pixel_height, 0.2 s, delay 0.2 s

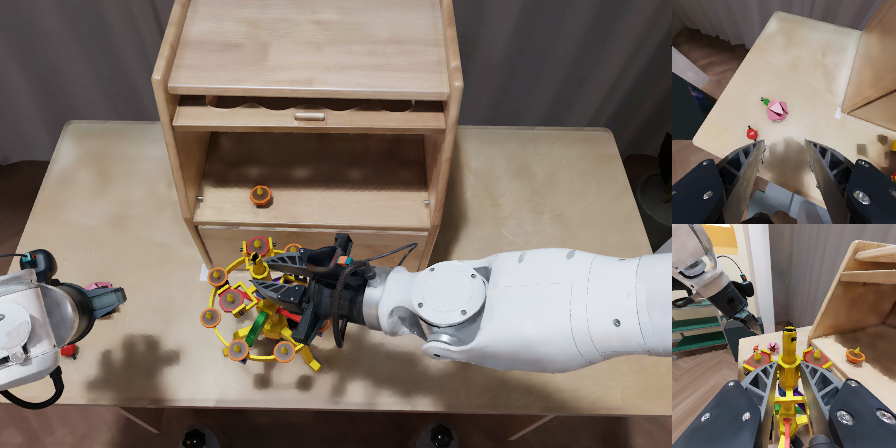R -100 621 300, -89 33 32, 34 0 94, 24. L -355 694 278, -17 88 44, 93 0 36, 50. Camera 861, 0 85 52, 100 0 0

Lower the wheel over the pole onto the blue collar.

R260274240500500500515 L085311167500500500501
